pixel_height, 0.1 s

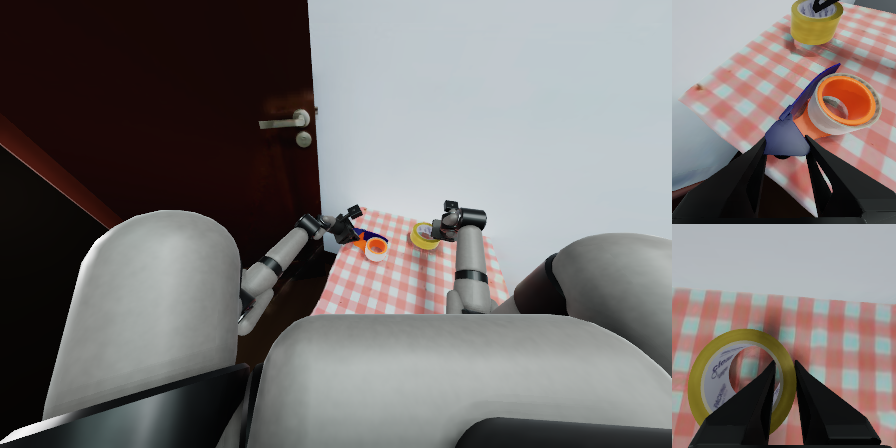R 408 562 490, 15 83 53, 97 -1 -26, 23. L 79 563 486, 73 65 21, 26 1 -96, 43. Base. Camera 623, 0 72 69, 100 0 0

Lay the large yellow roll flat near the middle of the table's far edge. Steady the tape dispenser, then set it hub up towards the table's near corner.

R434231057501506501483 L354235056499495500482 B500500501
